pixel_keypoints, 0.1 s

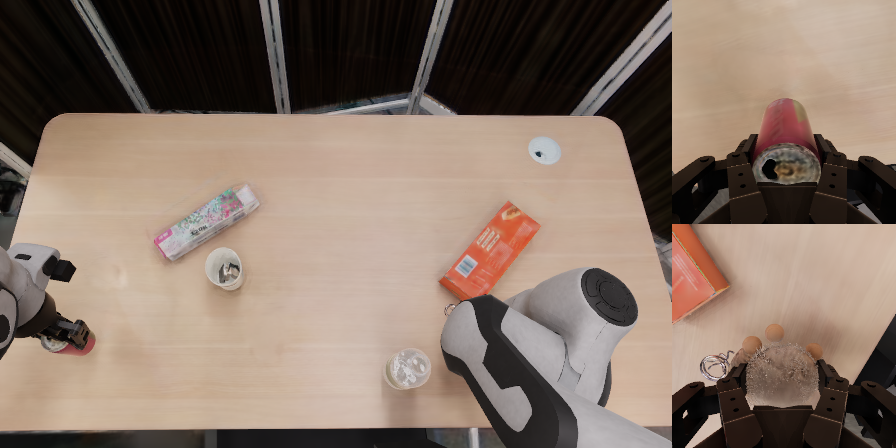R 243 213 767, -17 41 89, 31 88 -35, 57. L -471 199 752, -5 55 83, 99 16 -5, 48. Camera 890, 2 -37 -93

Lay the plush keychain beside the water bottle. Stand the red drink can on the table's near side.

R686692537641686526655730536 L192631500
